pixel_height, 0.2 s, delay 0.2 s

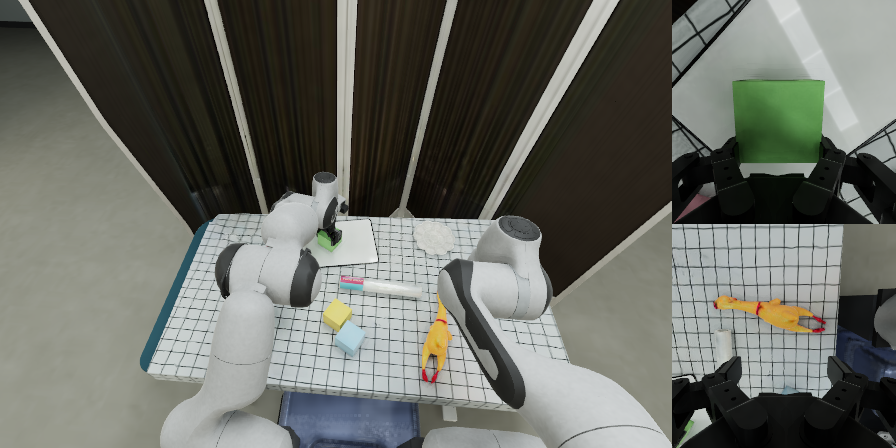R 321 773 354, -1 100 1, -10 1 -99, 85. L -39 1030 751, -1 100 0, 80 1 -60, 65. Camera 1094, 0 78 62, 100 0 0

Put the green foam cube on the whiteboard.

L328238064500503498467
